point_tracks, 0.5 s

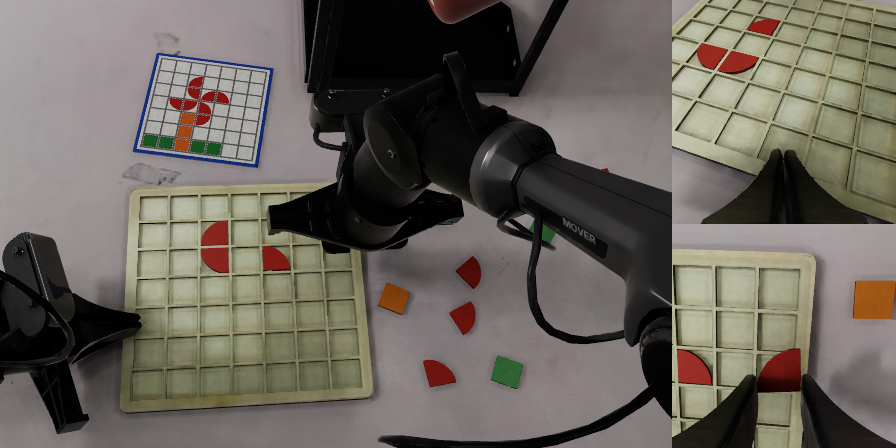R 12 11 735, -19 29 94, 98 -6 21, 23. L -187 90 709, 71 0 70, 40 83 -40, 0. Camera 702, 10 -45 -89
0: (380.6, 193.4, 0.623)
1: (325.8, 237.8, 0.731)
2: (371.9, 234.9, 0.740)
10: (-15.5, 340.6, 0.624)
11: (126.8, 336.3, 0.705)
12: (120.2, 316.3, 0.712)

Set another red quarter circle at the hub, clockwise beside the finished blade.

0: (288.4, 192.1, 0.617)
1: (249.7, 246.9, 0.722)
2: (285.3, 246.6, 0.729)
10: (-21.4, 355.6, 0.631)
11: (113.8, 358.3, 0.718)
12: (107.4, 338.8, 0.726)
